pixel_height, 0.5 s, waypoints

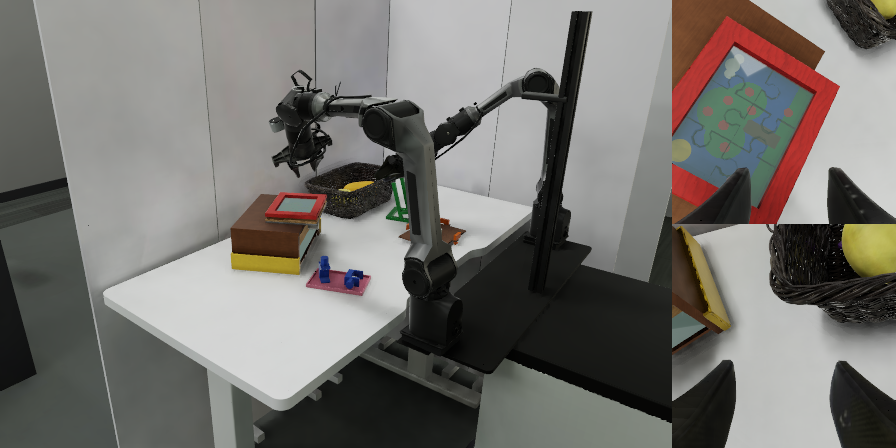R 134 480 1497, -75 63 20, 53 38 76, 46. L -73 390 1282, 5 79 62, 91 -30 30, 35. Camera 636, 0 38 92, 100 -1 0

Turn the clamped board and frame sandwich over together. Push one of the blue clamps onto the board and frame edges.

R349192140449520552501 L311220144464437513499
